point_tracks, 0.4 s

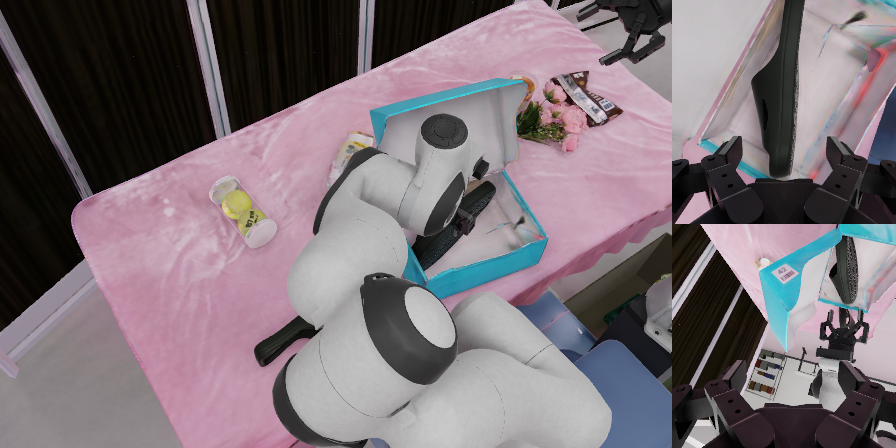R 451 -326 1164, -83 42 36, 34 91 -25, 85. L 198 -10 1271, 12 39 91, 77 55 -33, 78. Camera 1213, 0 -55 -84
0: (661.1, 2.1, 1.120)
1: (579.1, 14.1, 1.177)
2: (605.3, 63.9, 1.151)
10: (440.7, 191.6, 1.162)
11: (460.1, 232.6, 1.255)
12: (418.3, 204.9, 1.287)

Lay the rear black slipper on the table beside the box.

0: (661.1, 2.1, 1.120)
1: (579.2, 14.1, 1.177)
2: (605.3, 63.9, 1.151)
10: (442.3, 185.5, 1.177)
11: (463.0, 226.6, 1.268)
12: (420.8, 200.9, 1.302)
